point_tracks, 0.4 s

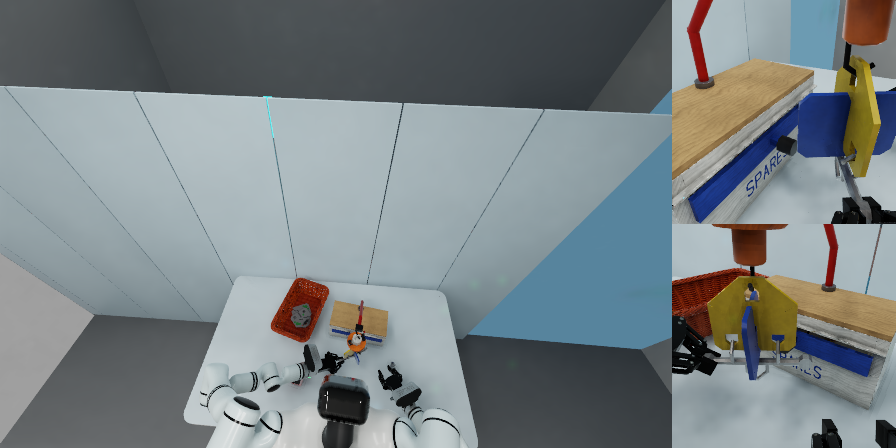R 207 620 1106, -35 -22 91, 92 -27 29, 38. L 22 597 1150, 78 13 61, 38 67 -63, 10. Camera 1340, 2 -68 -73
0: (401.7, 394.6, 0.996)
1: (379.3, 374.5, 1.097)
2: (391.2, 368.6, 1.114)
10: (318.5, 366.1, 1.076)
11: (342.3, 364.1, 1.140)
12: (339.6, 357.2, 1.159)

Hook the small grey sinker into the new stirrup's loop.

0: (415.9, 395.8, 1.015)
1: (392.5, 376.1, 1.117)
2: (404.0, 370.0, 1.133)
10: (318.4, 366.1, 1.076)
11: (341.8, 362.9, 1.143)
12: (340.0, 358.4, 1.156)
